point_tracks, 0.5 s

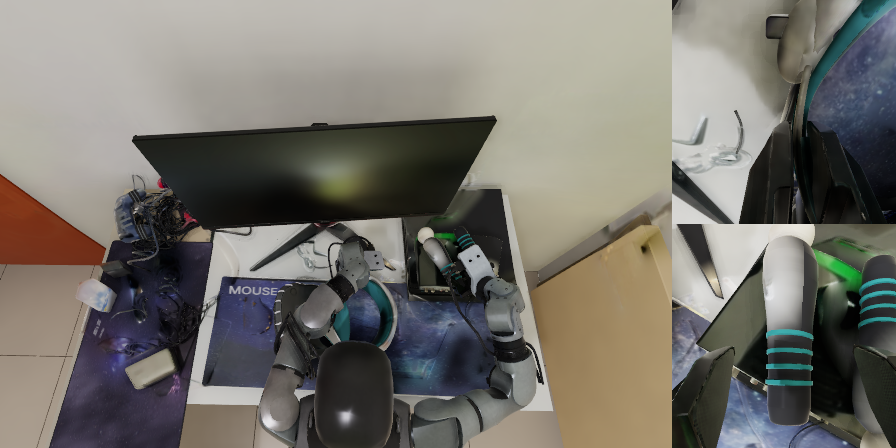R 299 110 907, -26 -24 94, 88 -45 13, 65. L 29 140 1022, -3 41 91, 18 90 -40, 9. Camera 1047, 0 -44 -90
0: (490.6, 289.1, 0.794)
1: (444.0, 277.6, 0.901)
2: (473.2, 261.4, 0.912)
10: (349.3, 261.2, 0.912)
11: (347.5, 280.2, 1.016)
12: (345.5, 270.1, 1.027)

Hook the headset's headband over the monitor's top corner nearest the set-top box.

0: (483.4, 294.2, 0.802)
1: (442.3, 272.8, 0.911)
2: (469.4, 249.6, 0.892)
10: (346.4, 260.9, 0.900)
11: (347.4, 278.0, 1.006)
12: (346.0, 271.0, 1.014)
